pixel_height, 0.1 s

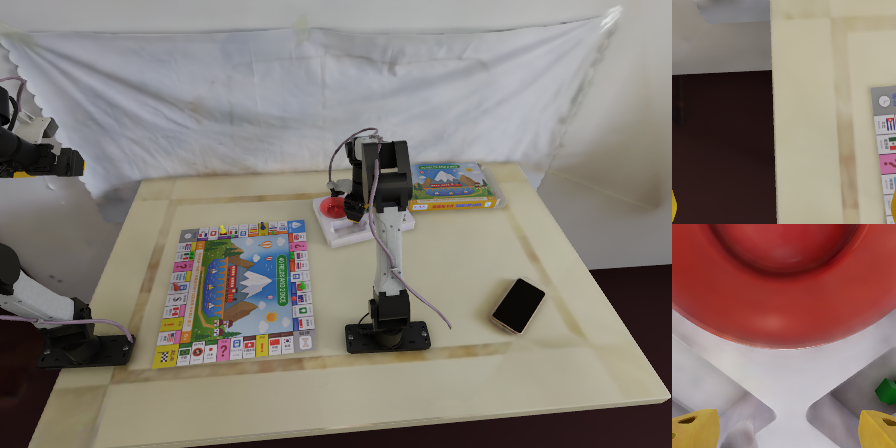R 79 819 846, 1 100 1, 44 -1 90, 59. L -627 535 679, -3 85 52, 100 0 4, 94. Camera 863, 0 72 70, 100 -1 0

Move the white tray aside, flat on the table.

R360218026497501500499
